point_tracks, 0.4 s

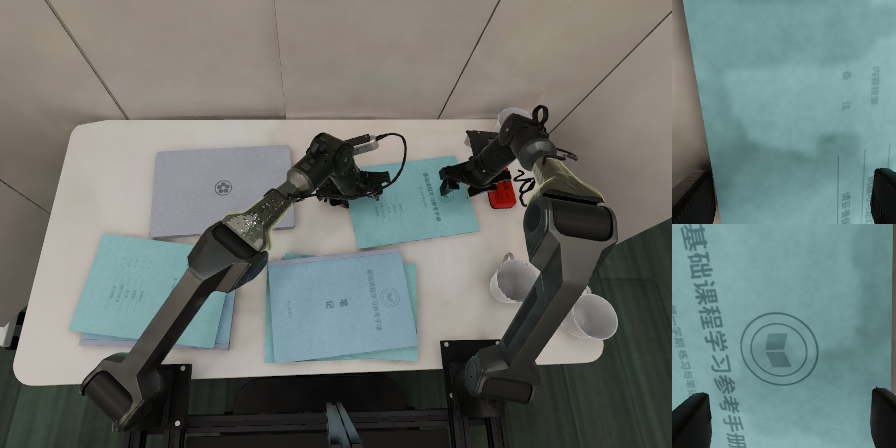R 283 -79 931, -25 38 89, 97 2 26, 66. L 58 -60 939, 28 33 90, 95 -23 -22, 68. Camera 864, 5 -38 -92
0: (489.1, 162.8, 0.824)
1: (441.9, 189.0, 0.919)
2: (475.1, 190.5, 0.942)
10: (347.8, 175.7, 0.831)
11: (379.4, 193.6, 0.929)
12: (343.1, 202.6, 0.948)

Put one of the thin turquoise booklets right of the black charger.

0: (489.1, 162.8, 0.824)
1: (441.9, 189.1, 0.919)
2: (475.1, 190.5, 0.942)
10: (348.9, 174.2, 0.831)
11: (381.7, 192.4, 0.927)
12: (345.6, 201.1, 0.949)
